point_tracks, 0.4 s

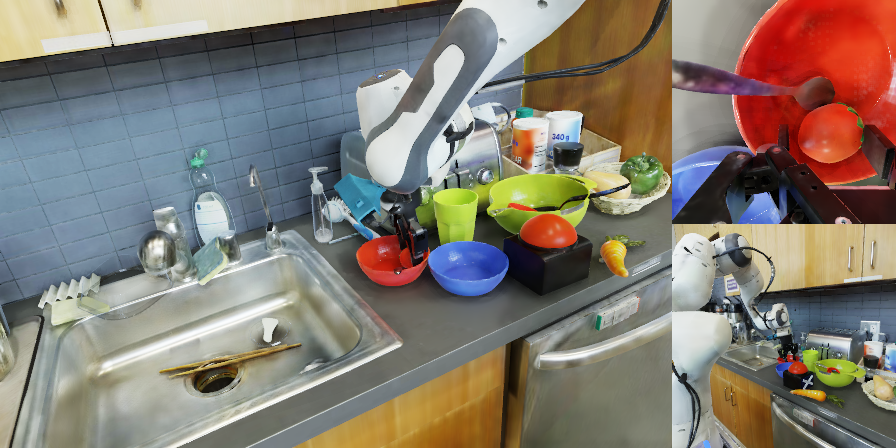R 144 56 866, 23 81 54, -27 -48 83, 57. Camera 481, -12 -89 -43
0: (401.4, 200.9, 0.801)
1: (419.5, 264.3, 0.834)
2: (403.2, 242.7, 0.898)

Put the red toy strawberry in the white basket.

0: (399.9, 206.9, 0.814)
1: (417.8, 269.0, 0.848)
2: (401.6, 247.0, 0.912)
